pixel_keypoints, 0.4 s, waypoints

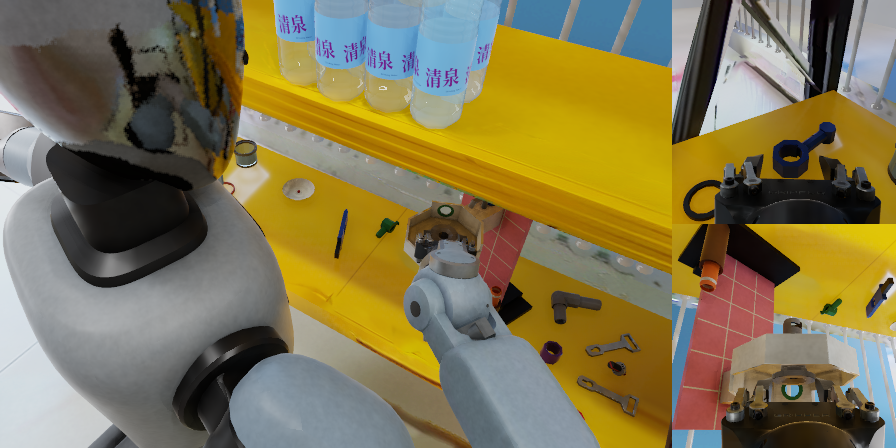R 188 20 905, 18 -26 95, -98 -14 15, 48. L -390 -153 1374, -34 -21 92, 92 -28 28, 63. Camera 924, 0 -70 -71

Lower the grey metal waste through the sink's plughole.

R608557510623529510591521508 L358421500370407501337420499
